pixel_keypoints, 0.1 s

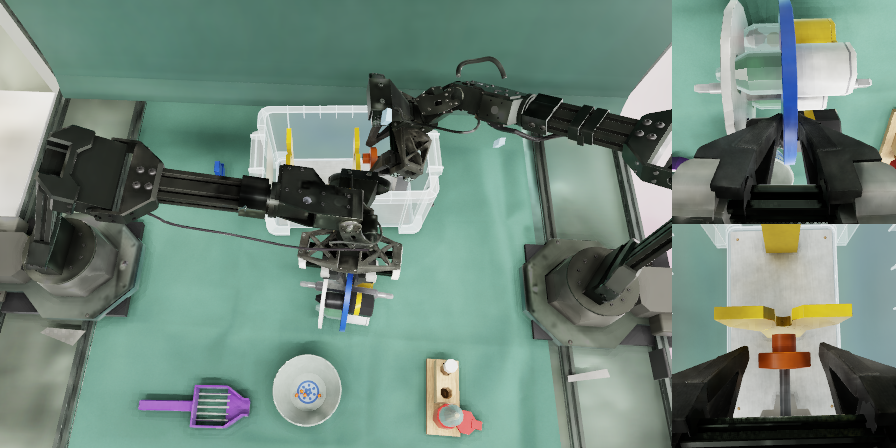R 65 -121 908, -60 34 73, -3 -92 40, 54. L 23 85 828, 1 48 88, 99 11 -7, 9. Camera 924, 1 -40 -92

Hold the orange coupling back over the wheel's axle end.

R584352500536411509536388491 L515522478518574482506572481
